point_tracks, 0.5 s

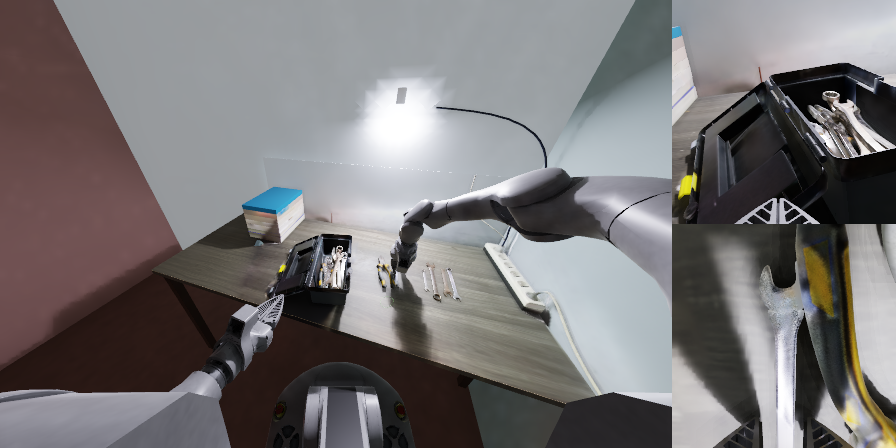R 294 213 887, 11 64 76, -95 -17 28, 23. L -180 244 609, 25 -23 94, 94 27 -18, 0. Base. Camera 652, 1 -86 -51
0: (402.5, 256.3, 0.796)
1: (403.0, 270.3, 0.881)
2: (393.6, 268.1, 0.893)
10: (256.4, 327.2, 0.496)
11: (283.2, 300.5, 0.607)
12: (277.7, 298.4, 0.610)
base: (0.000, 0.000, 0.000)

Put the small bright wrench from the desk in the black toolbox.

0: (402.0, 256.5, 0.797)
1: (401.2, 270.2, 0.884)
2: (394.7, 268.7, 0.892)
10: (256.4, 327.1, 0.496)
11: (283.2, 300.5, 0.607)
12: (277.7, 298.3, 0.611)
